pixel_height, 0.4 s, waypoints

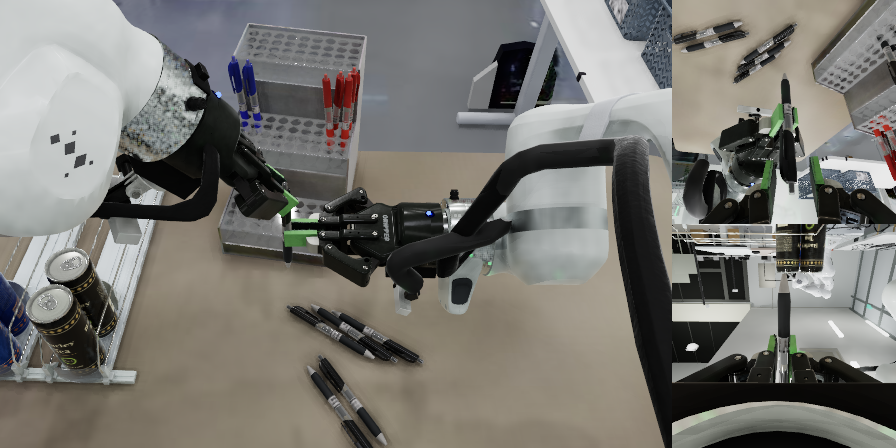R -35 513 420, -100 0 0, 0 0 -100, 10. L -48 445 419, 51 82 25, -44 0 90, 33. Camera 719, 2 76 65, 100 -2 0

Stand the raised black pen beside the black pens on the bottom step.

R295233208500500500493 L285193273501500500467
